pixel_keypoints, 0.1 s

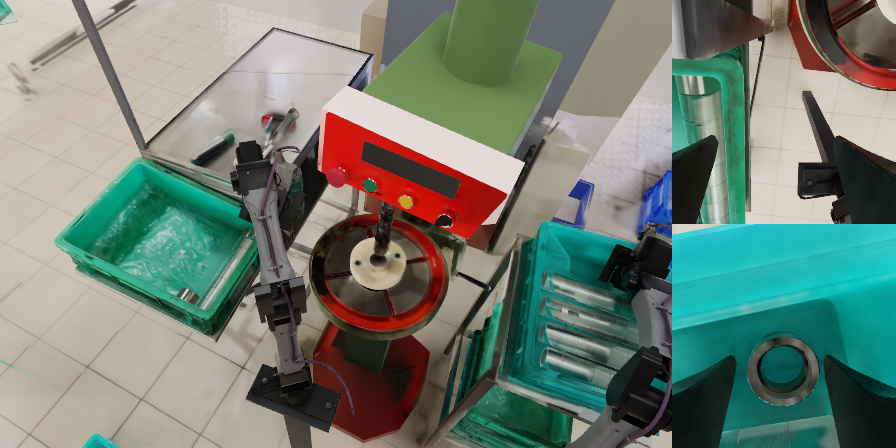R 743 143 1120, 45 -9 89, 84 39 -38, 66. L -154 3 1068, 14 24 96, 94 28 -21, 87. Camera 1129, 2 -64 -77

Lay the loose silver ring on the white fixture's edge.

R790601504766576503799596506 L423483500
